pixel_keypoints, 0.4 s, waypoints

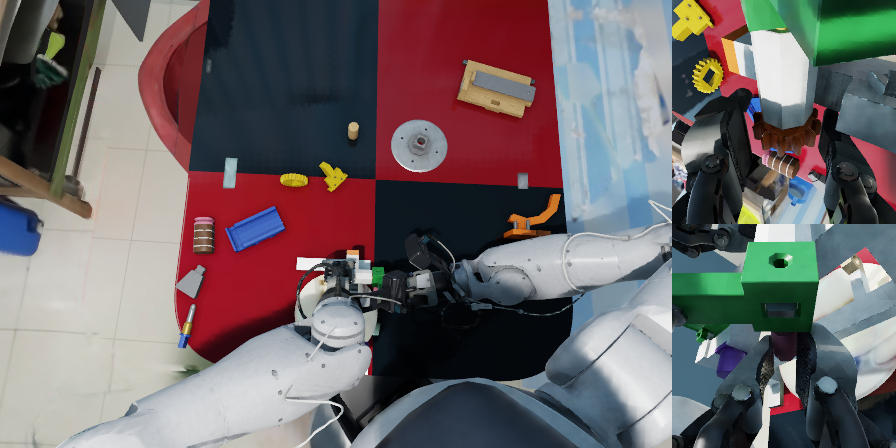R 85 144 860, -97 19 13, 1 -52 86, 14. L 3 101 839, 1 -29 96, -3 96 29, 42. Camera 994, 0 -22 -97

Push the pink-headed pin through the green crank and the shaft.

R601591502541610506541601493 L501620500501584493501570507
